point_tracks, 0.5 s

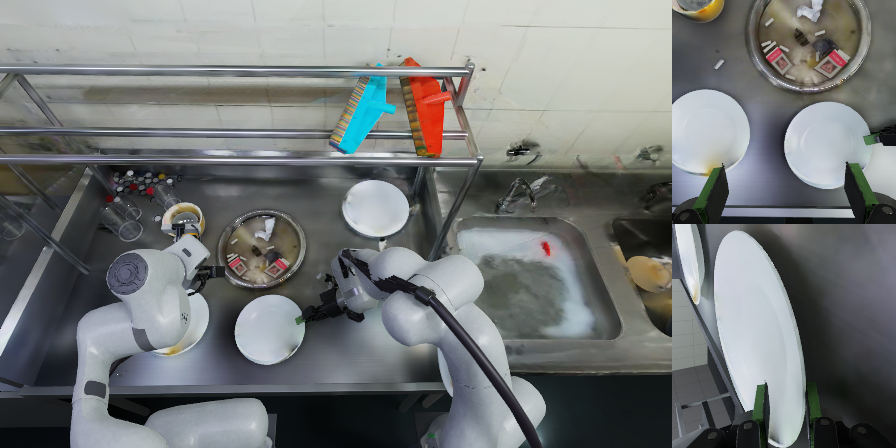R -116 330 1282, -82 45 35, 50 28 82, 29. L -343 126 952, -1 13 99, 100 -6 1, 88. Camera 1250, 0 -57 -82
0: (330.8, 307.3, 1.240)
1: (297.9, 319.7, 1.262)
2: (306.2, 320.6, 1.303)
10: (182.2, 274.0, 0.833)
11: (222.4, 272.4, 0.952)
12: (179.9, 274.9, 0.951)

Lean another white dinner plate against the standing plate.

0: (327.3, 307.6, 1.251)
1: (294.7, 319.9, 1.273)
2: (303.0, 320.9, 1.313)
